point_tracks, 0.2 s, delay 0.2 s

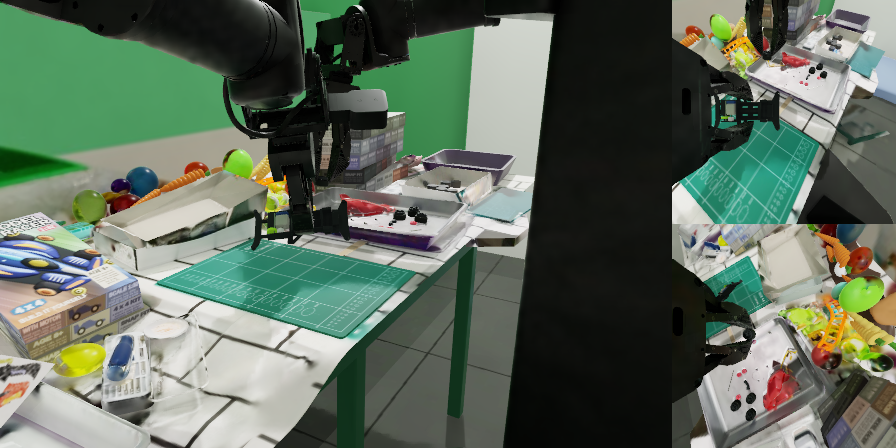R -23 -82 938, -13 98 16, 85 2 53, 23. L -44 -5 800, 10 67 74, 6 74 -67, 42. Camera 307, 0 -95 -30
0: (331.6, 109.1, 0.918)
1: (312.5, 177.0, 0.926)
2: (333.4, 178.7, 0.949)
10: (294.5, 160.8, 0.711)
11: (307.6, 236.1, 0.779)
12: (306.7, 206.1, 0.821)

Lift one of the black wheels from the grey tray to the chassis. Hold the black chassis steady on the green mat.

0: (334.7, 93.5, 0.914)
1: (319.2, 161.6, 0.916)
2: (327.4, 163.3, 0.930)
10: (281.8, 160.9, 0.703)
11: (303.3, 213.3, 0.800)
12: (304.5, 202.0, 0.810)
